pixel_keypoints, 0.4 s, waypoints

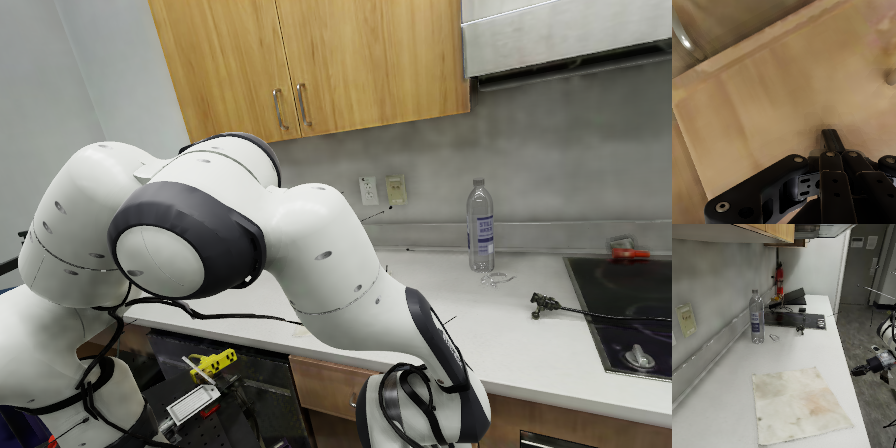R 188 399 722, 30 16 94, -81 -47 34, 0. Camera 542, -17 -94 -31

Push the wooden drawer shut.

R587795544595766537585755539
